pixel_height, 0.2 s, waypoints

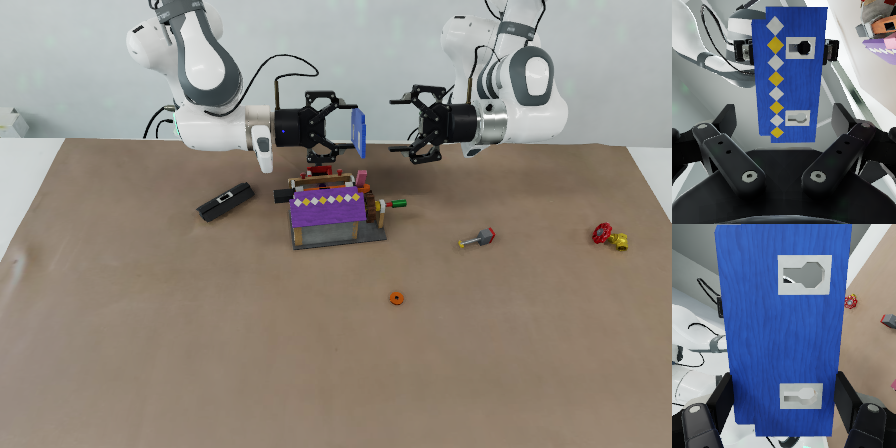R 57 587 691, 100 1 8, 3 86 -50, 76. L 120 560 662, -100 1 -9, 5 86 -51, 88. Camera 853, 2 80 60, 100 -3 0

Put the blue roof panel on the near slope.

R355123269501499499459 L389127292500500501499
